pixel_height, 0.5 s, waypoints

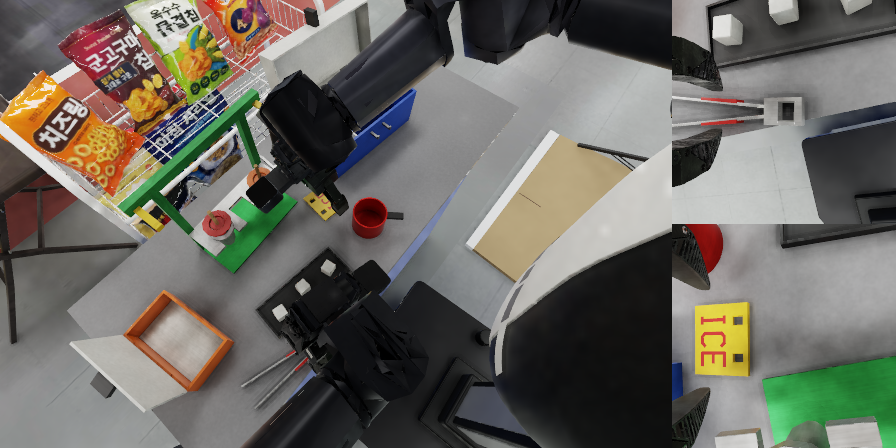R -25 689 385, 13 99 11, -67 0 75, 94. L -59 671 53, -18 97 -14, 61 0 -80, 43. Camera 704, 0 91 42, 100 0 0

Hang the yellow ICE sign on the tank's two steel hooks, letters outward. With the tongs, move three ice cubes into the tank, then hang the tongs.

R326201001500500500499 L304353016500500500499
